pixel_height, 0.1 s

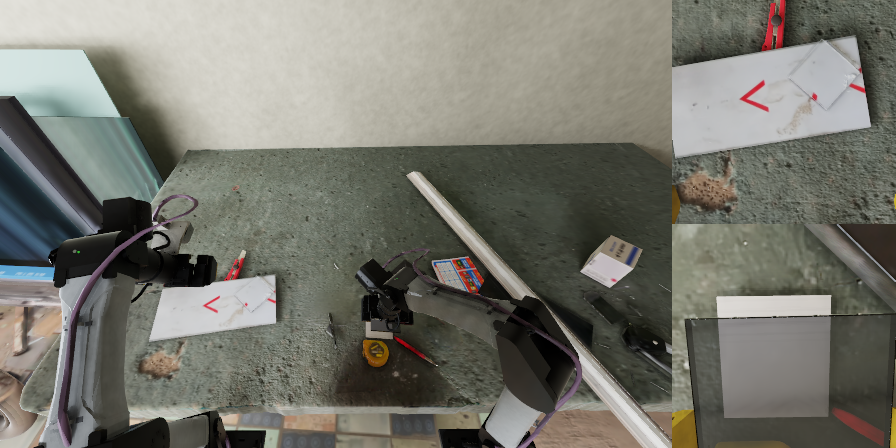R 130 742 377, 4 96 28, 100 -2 -7, 81. L -333 502 358, -3 86 51, 100 3 1, 94. Camera 822, -1 71 71, 100 1 0

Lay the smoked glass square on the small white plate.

R381318048500501501494
